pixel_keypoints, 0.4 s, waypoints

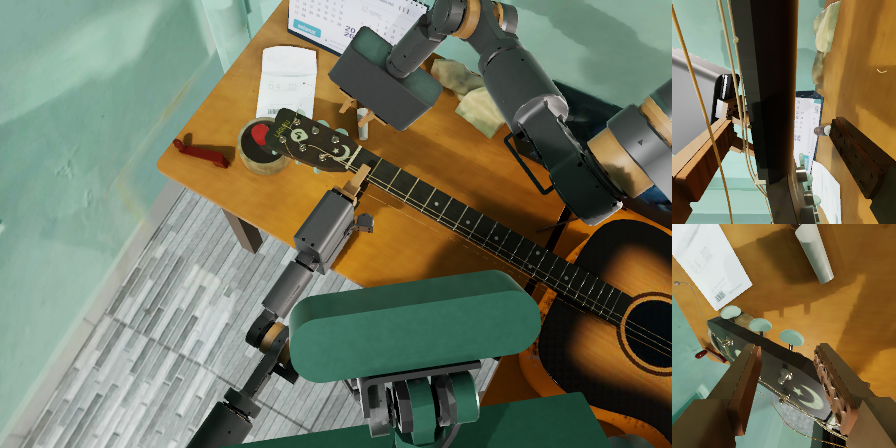R 30 -173 1060, -37 29 88, 80 57 15, 28. L 41 -68 1054, 55 -80 24, 3 30 95, 54. Camera 1089, 0 -29 -96

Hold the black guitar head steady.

R552280500 L491511504533430502533406506
